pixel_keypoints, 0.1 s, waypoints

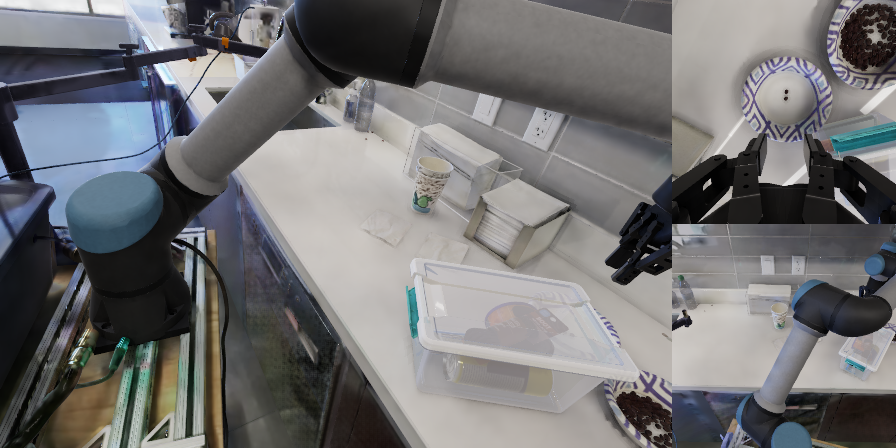R 444 65 546, -25 76 60, -37 49 -79, 35. Camera 478, 12 -81 -57

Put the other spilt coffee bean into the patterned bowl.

R846473504778548506788582500
